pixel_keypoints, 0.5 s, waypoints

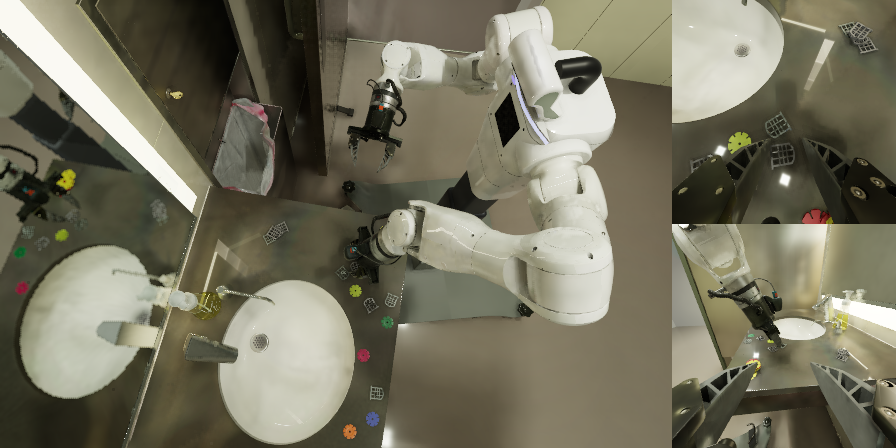R 82 -154 1027, -26 96 -4, -96 -26 9, 58. L 44 108 1056, -42 34 84, -18 -94 29, 42. Camera 1071, 0 -31 -95

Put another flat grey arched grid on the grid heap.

R543349500546420500516407500 L543545510518545510524582509
